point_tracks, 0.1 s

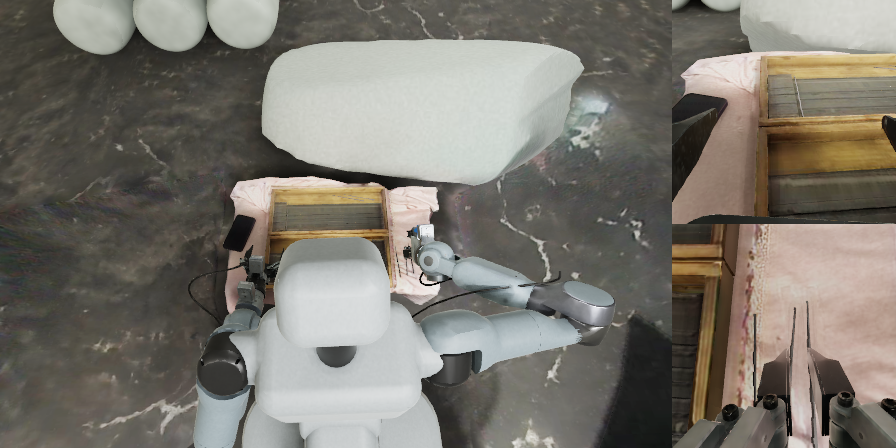R 253 88 1366, -5 -1 100, 100 -8 5, 13. L -218 74 1289, 11 -70 71, 99 7 -9, 101. Camera 1533, -2 -50 -87
0: (418.8, 252.6, 1.246)
1: (405.0, 250.0, 1.365)
2: (414.6, 249.2, 1.367)
10: (259.4, 276.0, 1.203)
11: (287.1, 248.2, 1.283)
12: (250.3, 245.3, 1.294)

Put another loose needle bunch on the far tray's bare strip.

0: (421.4, 256.0, 1.236)
1: (408.4, 253.6, 1.356)
2: (418.4, 252.9, 1.357)
